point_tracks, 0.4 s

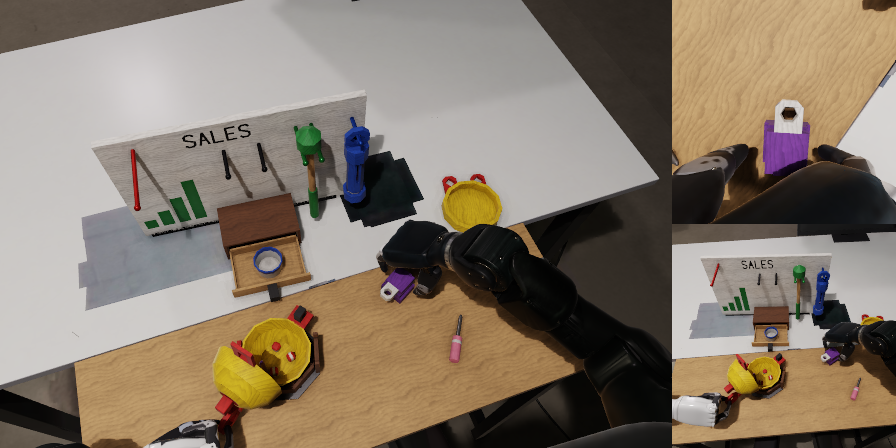R 105 90 891, -17 66 73, -78 -54 31, 53, tips -31 75 171, -33 144 178, -32 98 117, -52 101 114, -69 103 109. L -158 282 771, 41 -36 83, 87 42 -25, 7, tips -7 95 171, -7 128 182, 6 98 122, 25 101 123, 44 103 122. Camera 862, 0 -50 -87
0: (421.0, 231.5, 0.803)
1: (418.8, 292.5, 0.879)
2: (382.0, 266.7, 0.902)
3: (-0.031, 0.075, 0.171)
4: (-0.033, 0.144, 0.178)
5: (-0.032, 0.098, 0.117)
6: (-0.052, 0.101, 0.114)
7: (-0.069, 0.103, 0.109)
10: (166.5, 489.5, 0.671)
11: (231.6, 429.0, 0.767)
12: (215.7, 419.1, 0.774)
13: (-0.007, 0.095, 0.171)
14: (-0.007, 0.128, 0.182)
15: (0.006, 0.098, 0.122)
16: (0.025, 0.101, 0.123)
17: (0.044, 0.103, 0.122)

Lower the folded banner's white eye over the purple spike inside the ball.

0: (421.2, 232.0, 0.809)
1: (420.6, 294.2, 0.884)
2: (380.2, 264.9, 0.910)
3: (-0.031, 0.074, 0.171)
4: (-0.033, 0.145, 0.178)
10: (166.5, 489.5, 0.671)
11: (229.4, 427.6, 0.768)
12: (217.7, 420.4, 0.773)
